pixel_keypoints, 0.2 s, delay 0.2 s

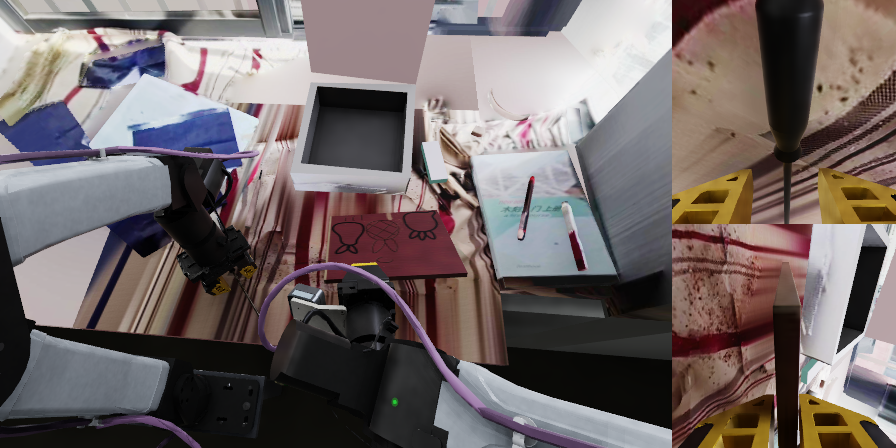R 40 73 476, 1 -50 86, -9 -86 -50, 8. L -173 94 573, 18 61 77, 81 -53 23, 29. Camera 571, -4 -41 -91

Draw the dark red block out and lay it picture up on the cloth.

R521680478512584479511568487 L346492411402544431372572430
